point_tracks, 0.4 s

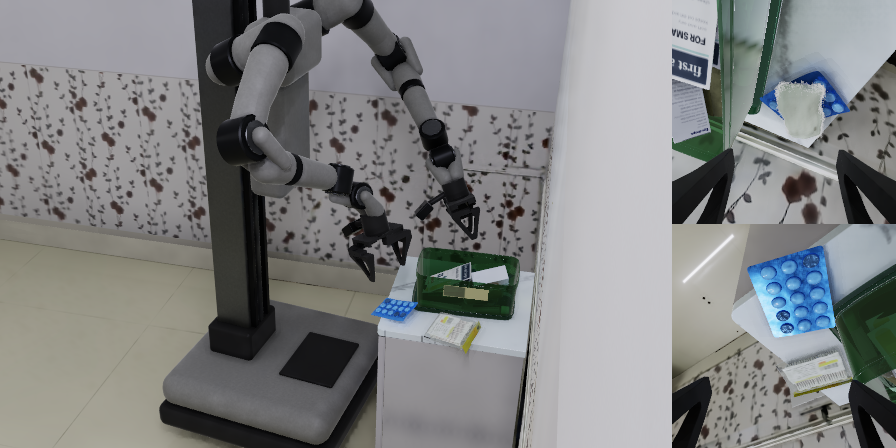R 113 100 1864, 25 92 29, 78 -37 51, 87. L 324 18 2013, 36 91 20, -2 -21 98, 65. Base. Camera 1091, 0 -88 -47
0: (373.9, 219.0, 1.829)
1: (368.5, 278.5, 1.837)
2: (404.4, 259.2, 1.891)
10: (454.0, 185.8, 1.988)
11: (467.4, 227.8, 2.055)
12: (473.7, 235.6, 1.971)
base: (0.000, 0.000, 0.000)

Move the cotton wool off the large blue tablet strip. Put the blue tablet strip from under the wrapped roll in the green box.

0: (371.5, 226.5, 1.860)
1: (372.5, 285.9, 1.850)
2: (400.3, 265.8, 1.926)
10: (463.1, 195.2, 2.028)
11: (476.8, 236.6, 2.092)
12: (485.9, 242.7, 2.007)
base: (0.000, 0.000, 0.002)
